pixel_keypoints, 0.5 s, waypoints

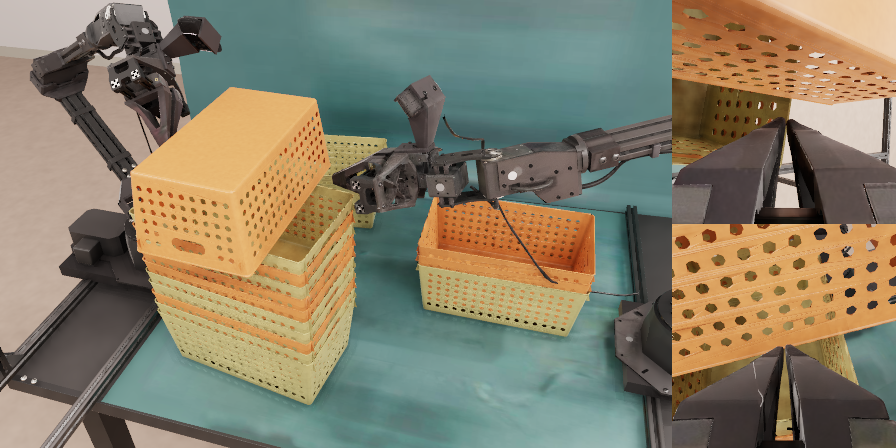R 6 -63 825, -85 -4 52, 50 -38 78, 0. L -238 -115 867, 35 91 -21, -20 -15 -97, 0. Camera 807, -4 -80 -60

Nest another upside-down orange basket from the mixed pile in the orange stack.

R575429483484431471490421471 L308269499329376500336382500
